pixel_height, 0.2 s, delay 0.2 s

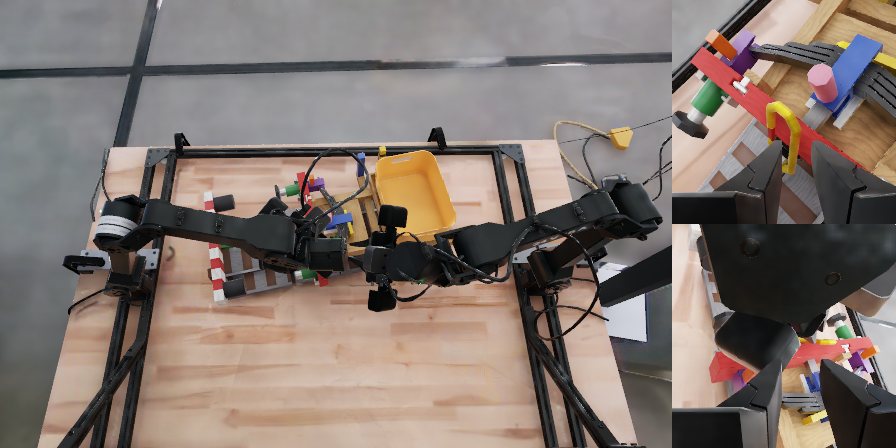R 24 785 312, -77 52 37, 13 -45 89, 19. L -72 865 400, 14 74 66, 75 35 -56, 15. Camera 1017, -1 90 43, 100 1 0

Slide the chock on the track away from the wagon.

R355252232500500500501 L306229163500500500499
